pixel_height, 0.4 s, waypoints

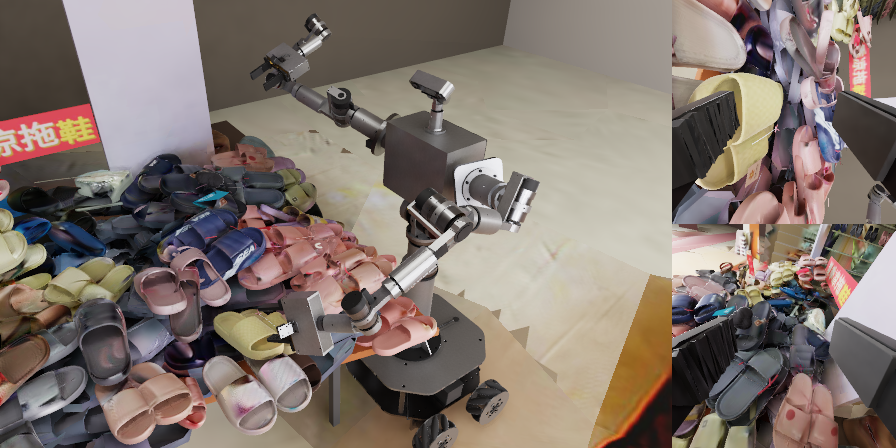R -263 605 1774, -76 37 -53, -63 -22 74, 72. L -163 924 918, -80 42 43, -25 -88 40, 72. Camera 1197, 0 56 83, 100 0 0

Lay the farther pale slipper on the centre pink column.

R261080592500500500500 L274327246505494490500
